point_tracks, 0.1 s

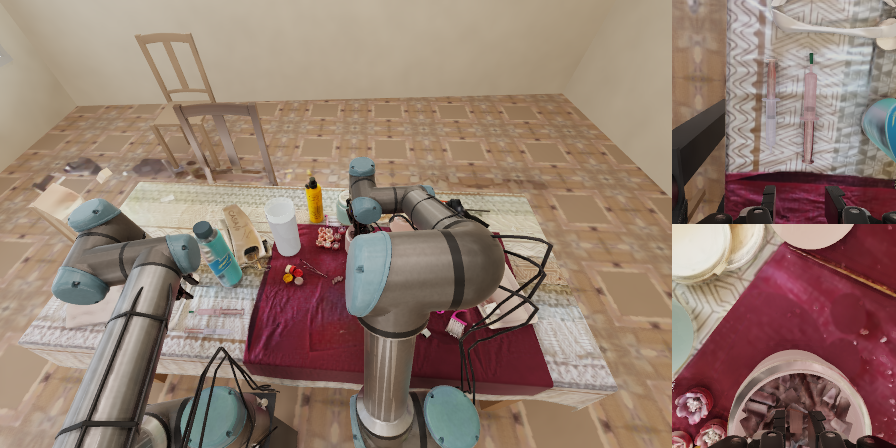R 85 35 1059, 3 65 76, 56 62 -55, 19. L -393 176 778, 24 62 74, 0 -77 64, 38. Camera 929, -3 -64 -77
0: (360.2, 211.4, 0.968)
1: (356.0, 230.2, 1.070)
2: (362.5, 237.1, 1.049)
10: (159.5, 266.2, 0.689)
11: (193.8, 279.5, 0.797)
12: (186.7, 299.2, 0.760)

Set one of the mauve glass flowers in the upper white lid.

0: (360.1, 207.3, 0.953)
1: (355.9, 226.6, 1.056)
2: (362.6, 234.1, 1.032)
10: (159.5, 266.1, 0.689)
11: (193.8, 279.5, 0.797)
12: (186.7, 299.1, 0.760)
